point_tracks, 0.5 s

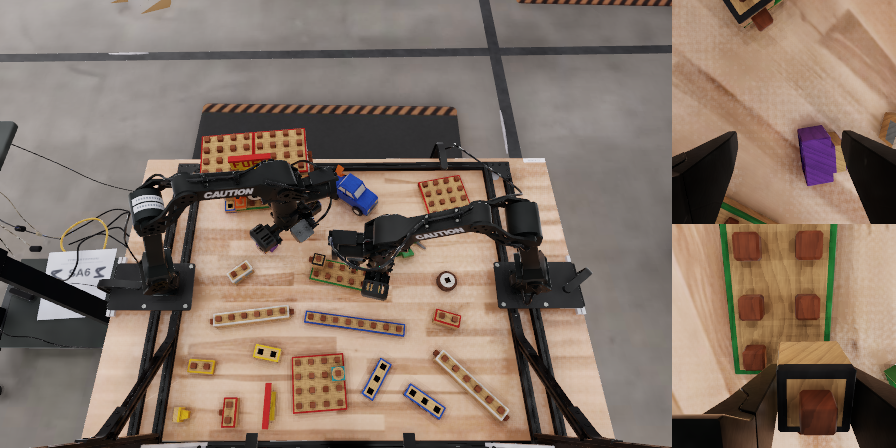R 110 123 1039, 2 42 91, 23 -88 41, 31. L -121 25 1023, -3 49 87, -73 58 -35, 55. Camera 1050, -1 -42 -91
0: (382.9, 255.5, 0.930)
1: (376.9, 281.2, 1.028)
2: (380.5, 262.6, 1.049)
10: (284.4, 209.1, 0.918)
11: (276.6, 242.5, 1.010)
12: (299.6, 225.1, 1.036)

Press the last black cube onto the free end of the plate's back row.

0: (383.0, 256.9, 0.940)
1: (377.4, 279.9, 1.041)
2: (380.1, 266.3, 1.056)
10: (284.5, 209.1, 0.918)
11: (276.5, 242.6, 1.010)
12: (299.7, 225.1, 1.036)
